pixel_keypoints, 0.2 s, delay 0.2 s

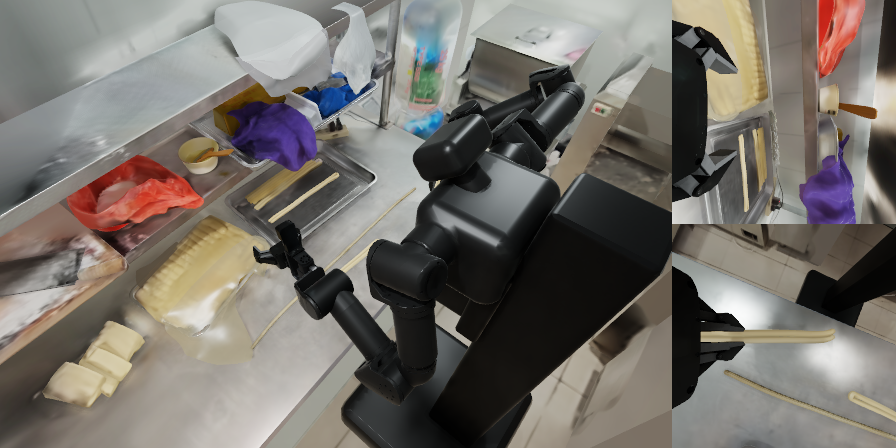R 363 -126 1521, -5 74 67, -94 -26 21, 16. L -197 39 1239, -60 -41 69, 78 -49 39, 107. Camera 1171, 0 -63 -78

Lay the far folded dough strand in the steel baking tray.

R593404486587446489581442488
